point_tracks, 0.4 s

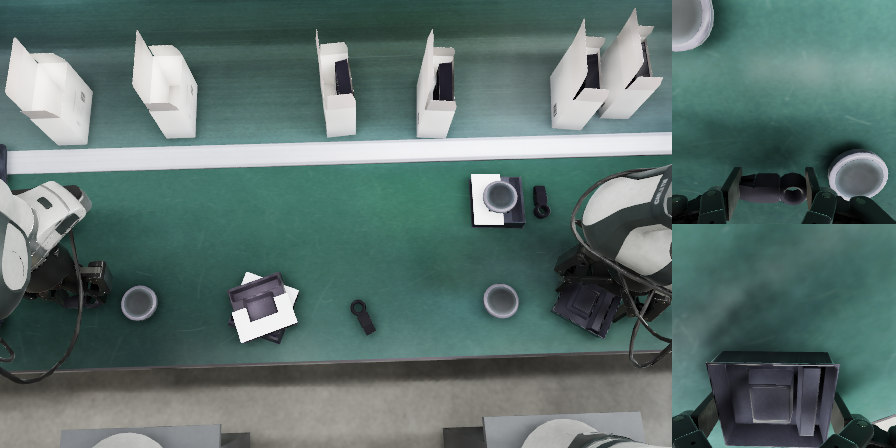R 390 124 845, -16 54 83, 86 49 -15, 89. L -384 111 818, 4 47 88, 100 -8 0, 56. Camera 852, 0 -29 -96
0: (632.2, 267.1, 0.745)
1: (553.0, 285.3, 0.853)
2: (617.7, 321.1, 0.837)
10: (41.6, 265.9, 0.712)
11: (107.9, 295.5, 0.818)
12: (57.7, 299.4, 0.818)

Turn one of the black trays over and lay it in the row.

0: (632.4, 267.3, 0.745)
1: (553.1, 285.3, 0.853)
2: (617.8, 321.1, 0.837)
10: (151.6, 216.0, 0.716)
11: (179.6, 260.0, 0.821)
12: (155.7, 234.2, 0.832)
